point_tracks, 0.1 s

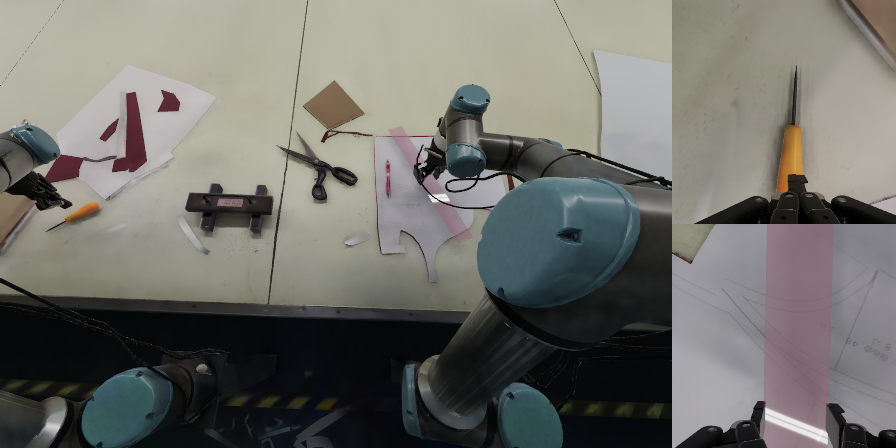R 294 -146 870, 0 40 92, -93 34 -14, 52. L -802 -59 806, 1 40 92, -58 -74 33, 0. Camera 782, 0 -40 -92
0: (441.2, 154.4, 0.760)
1: (437.9, 174.6, 0.875)
2: (417.9, 181.7, 0.865)
10: (21.9, 182.1, 0.696)
11: (64.2, 201.6, 0.810)
12: (65.9, 206.5, 0.803)

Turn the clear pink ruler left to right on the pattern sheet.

0: (441.1, 153.9, 0.761)
1: (435.5, 174.9, 0.876)
2: (420.2, 180.4, 0.867)
10: (22.0, 182.0, 0.696)
11: (64.2, 201.6, 0.810)
12: (65.9, 206.4, 0.803)
